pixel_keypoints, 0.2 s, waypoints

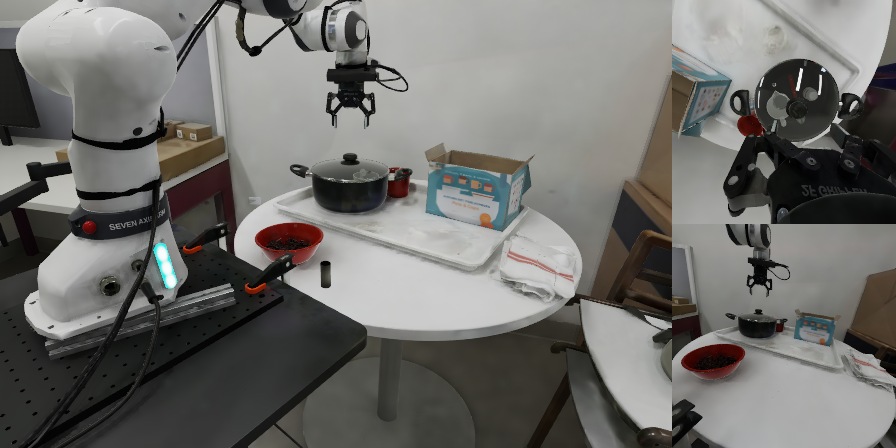R 44 -288 1247, 0 92 39, -99 -5 12, 88. Camera 482, 0 -91 -40

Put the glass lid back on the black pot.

done
